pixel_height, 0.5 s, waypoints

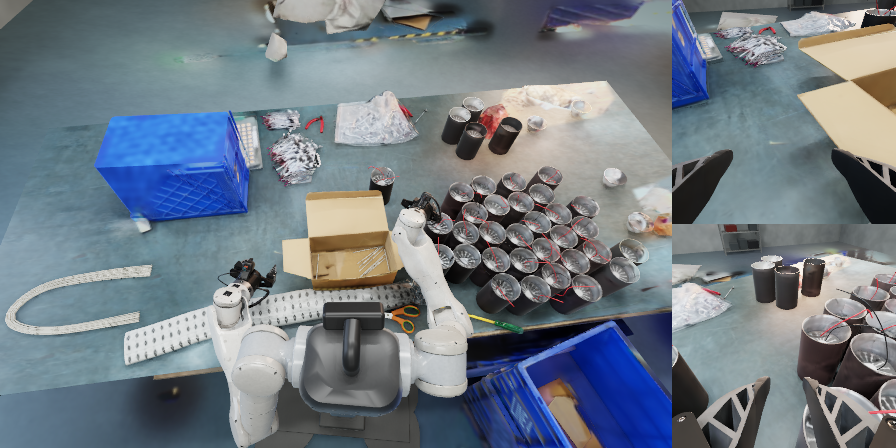R 331 1050 710, 46 49 74, 85 0 -53, 29. L -258 1120 498, 23 56 79, 96 2 -29, 82. Camera 1288, 0 86 51, 100 0 0

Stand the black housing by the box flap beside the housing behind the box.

R445246221512508493501
